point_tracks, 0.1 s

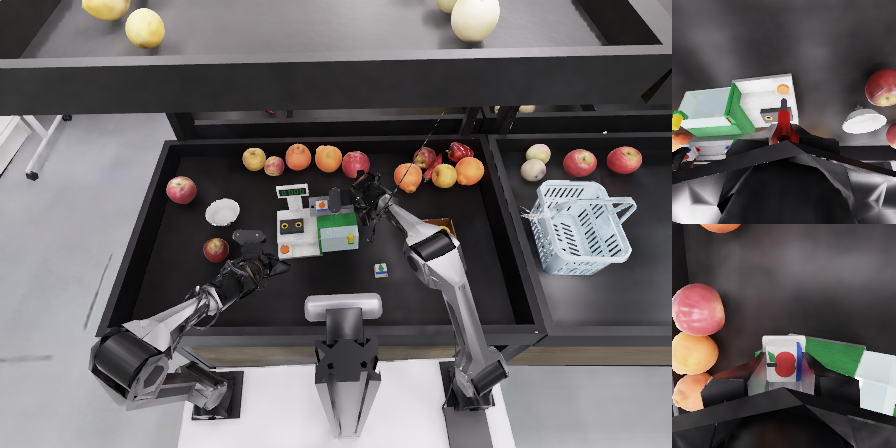R 78 -68 1154, 2 7 100, 9 99 -7, 30. L -178 93 991, 7 -10 99, -100 -4 7, 12. Camera 1084, -2 -54 -84
0: (363.9, 195.7, 1.035)
1: (360.9, 193.4, 1.156)
2: (362.5, 209.7, 1.152)
10: (254.0, 269.9, 0.872)
11: (261.1, 259.7, 0.992)
12: (273.3, 260.2, 0.990)

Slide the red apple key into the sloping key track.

0: (359.2, 196.6, 1.034)
1: (356.8, 198.9, 1.154)
2: (357.5, 205.5, 1.153)
10: (254.0, 269.9, 0.872)
11: (263.4, 259.8, 0.991)
12: (271.0, 260.1, 0.990)
